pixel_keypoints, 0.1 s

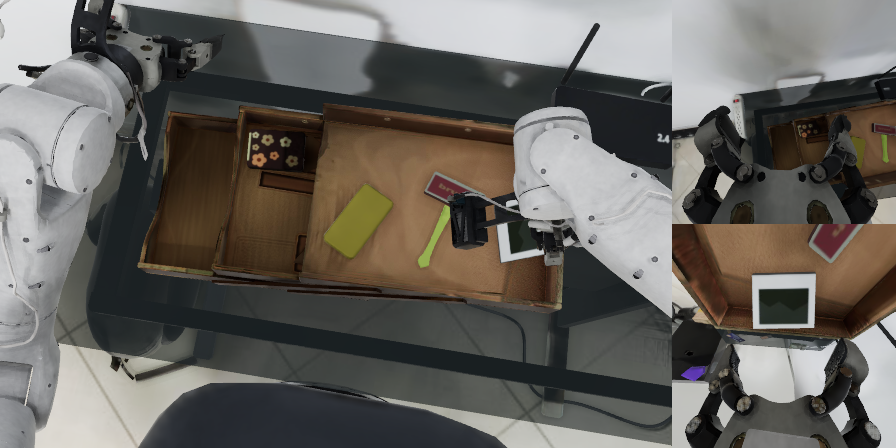R 286 -8 890, 26 21 94, -5 -97 23, 120. L -196 -230 757, 24 -63 73, 95 29 -6, 120. Camera 1068, 0 -24 -97

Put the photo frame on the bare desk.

R708466533710572529698428529
